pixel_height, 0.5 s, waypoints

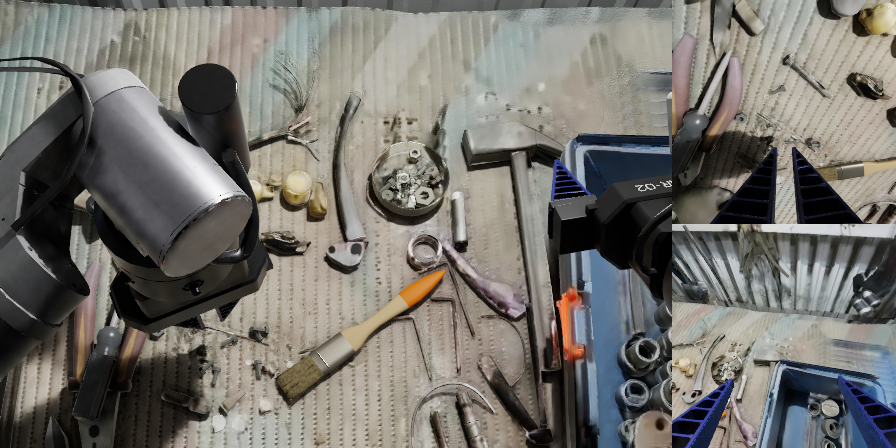R 220 639 301, -15 57 81, 98 1 17, 103. L -110 785 219, 0 100 -1, 92 1 40, 17. Camera 831, 0 93 36, 100 0 0

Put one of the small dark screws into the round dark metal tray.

L193291046500569500499
